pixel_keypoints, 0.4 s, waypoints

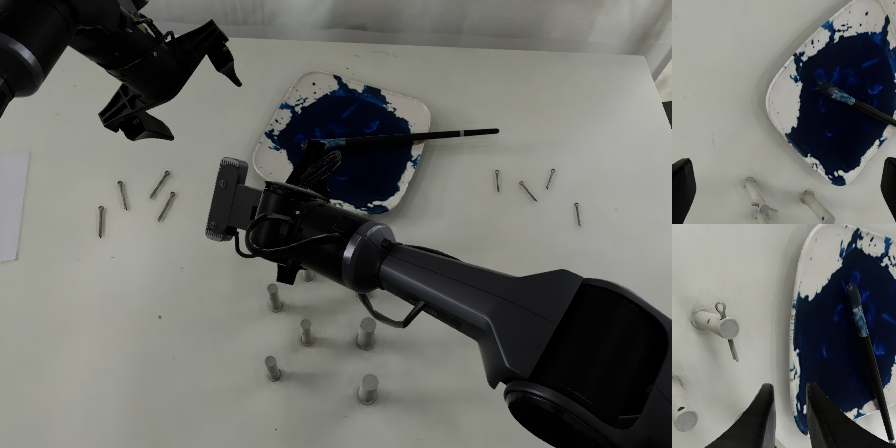R -39 -20 701, 2 -10 99, 23 -97 -10, 16. L -166 -146 669, 32 20 93, 80 -58 -15, 99. Camera 716, 2 -49 -87

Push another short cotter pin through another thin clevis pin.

R596411501578459497598422503 L297247500402271500324366501
